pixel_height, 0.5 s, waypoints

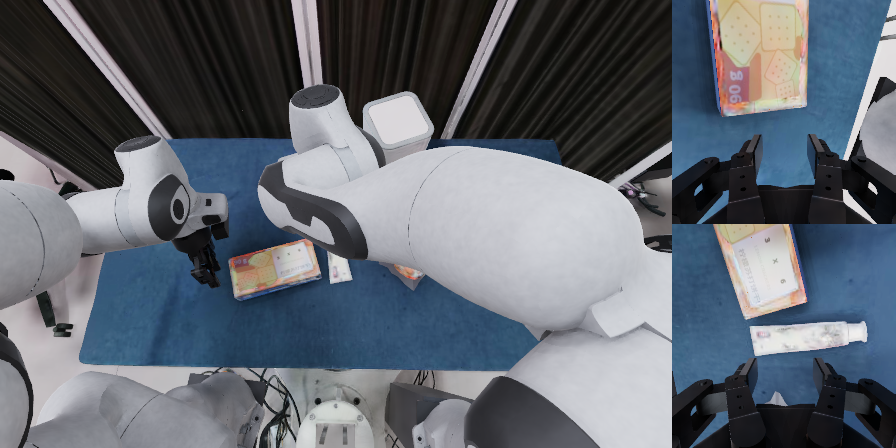R -24 719 276, 4 97 -22, 1 22 98, 50. L -285 768 185, 11 90 -42, 24 -43 -87, 40. Camera 863, -2 93 36, 100 2 0

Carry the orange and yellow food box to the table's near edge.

R324239115497478504501 L214273095
